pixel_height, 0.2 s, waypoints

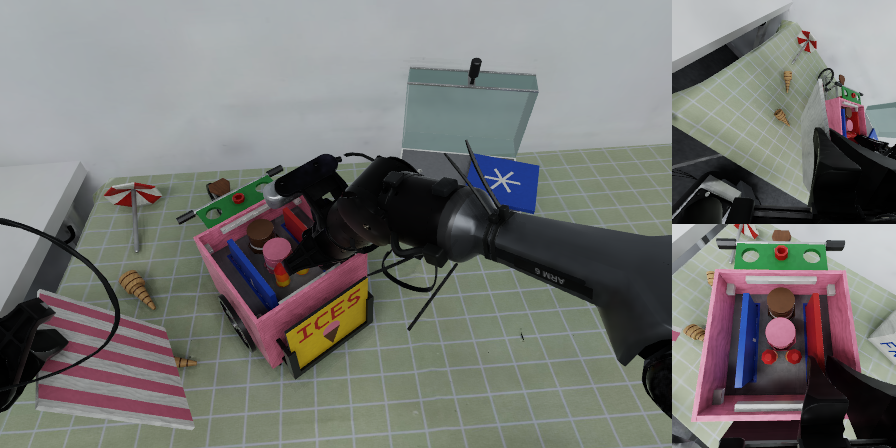R -39 467 367, -32 85 42, 79 0 61, 19. L -296 381 188, 3 72 69, 68 -53 51, 5. Camera 606, -3 75 66, 100 5 0

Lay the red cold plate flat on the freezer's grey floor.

R320248129500500501501 L047345225500500500495
